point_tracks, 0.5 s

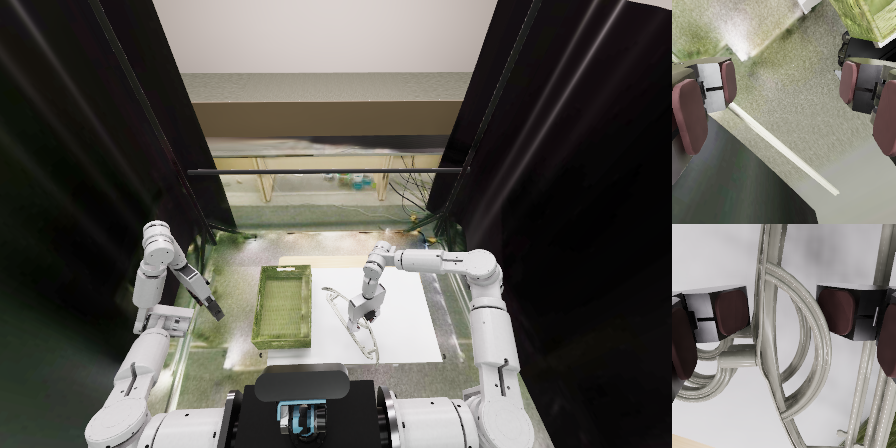R 123 464 1241, -1 68 73, -87 35 -34, 37. L -509 347 1094, 4 73 68, 79 40 -47, 102. Camera 1298, 1 -69 -73
0: (364.8, 313.0, 1.154)
1: (367.7, 321.7, 1.251)
2: (357.3, 327.5, 1.232)
10: (199.6, 293.0, 1.012)
11: (219.7, 317.7, 1.066)
12: (202.5, 301.3, 1.123)

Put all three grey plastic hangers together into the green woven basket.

0: (360.1, 308.1, 1.132)
1: (361.4, 317.6, 1.228)
2: (352.8, 321.9, 1.213)
10: (199.6, 293.0, 1.012)
11: (219.6, 317.8, 1.066)
12: (202.5, 301.3, 1.123)
